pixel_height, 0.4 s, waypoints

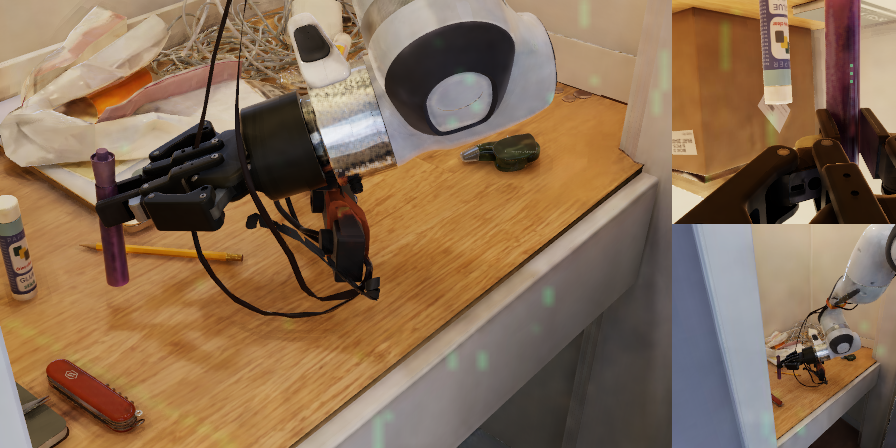R -172 396 613, -95 29 -12, 11 -2 -99, 17. Camera 504, 0 56 83, 100 0 0

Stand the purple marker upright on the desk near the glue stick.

R124225088502500498483
